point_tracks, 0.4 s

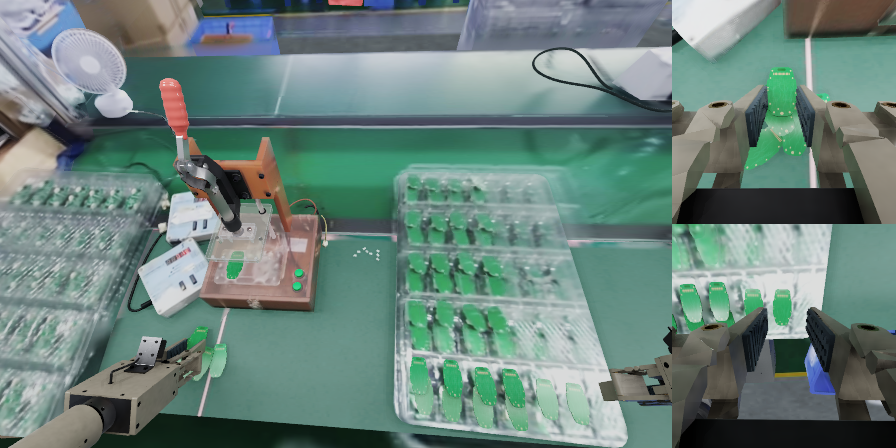R 358 207 371, 6 54 84, 99 8 -12, 31. L -243 207 506, 5 2 100, 100 5 -5, 24. Camera 561, -5 -54 -84
0: (731.1, 383.8, 0.270)
1: (606.2, 390.5, 0.373)
2: (652.5, 396.4, 0.368)
10: (139.7, 384.6, 0.386)
11: (202.8, 349.0, 0.504)
12: (177.3, 347.0, 0.507)

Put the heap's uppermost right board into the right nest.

0: (731.3, 383.8, 0.270)
1: (606.7, 390.6, 0.373)
2: (652.0, 396.4, 0.368)
10: (141.5, 392.9, 0.348)
11: (206.0, 343.1, 0.466)
12: (186.6, 341.7, 0.468)
